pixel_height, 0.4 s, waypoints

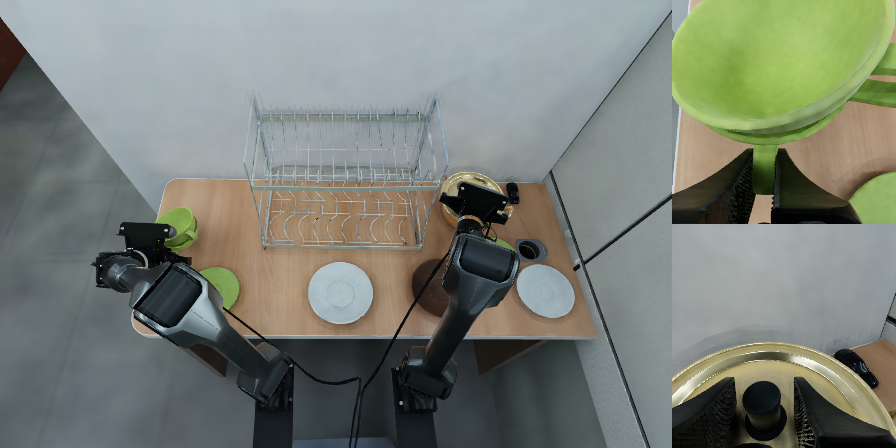R 372 840 592, 37 32 87, 92 3 -39, 39. L -395 881 425, 6 85 53, 100 -4 -5, 13. Camera 936, 1 86 51, 100 -1 0

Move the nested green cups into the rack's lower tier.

R476192096500500500501 L166253066502500502487
